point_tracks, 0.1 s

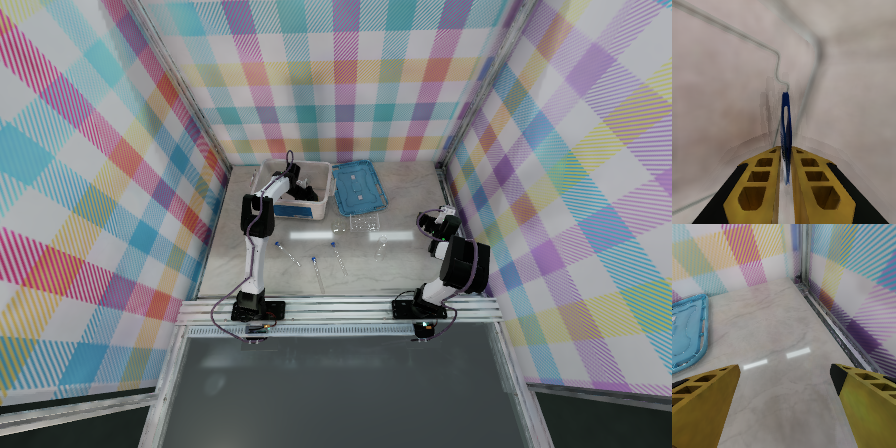R 425 -27 1025, 15 -54 83, 97 25 -2, 93. L -98 -103 1137, 62 33 72, 77 -45 -46, 8. Camera 963, -2 -51 -86
0: (439.9, 233.5, 0.926)
1: (421.3, 214.5, 1.026)
2: (446.8, 220.9, 1.024)
10: (297.2, 191.9, 1.051)
11: (317.7, 201.1, 1.131)
12: (313.5, 203.9, 1.143)

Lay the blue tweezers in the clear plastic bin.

0: (439.9, 233.4, 0.926)
1: (421.4, 214.4, 1.026)
2: (446.8, 220.9, 1.024)
10: (296.3, 192.9, 1.065)
11: (316.6, 201.7, 1.144)
12: (313.7, 203.7, 1.154)
